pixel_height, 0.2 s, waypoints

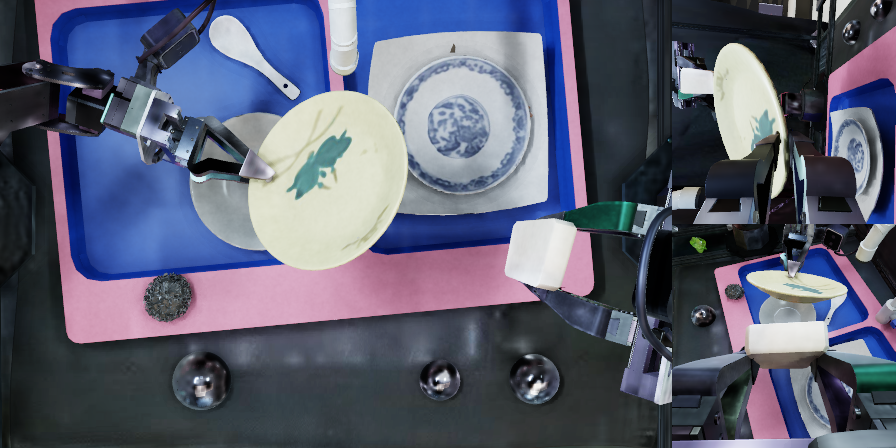R 156 498 -26, -74 64 18, 24 0 97, 35. L -65 646 44, 95 7 -32, -10 99 -6, 4. Camera 859, 1 100 -1, 100 -1 0

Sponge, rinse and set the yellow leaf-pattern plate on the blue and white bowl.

R540254361500500500465 L267143210512496519496
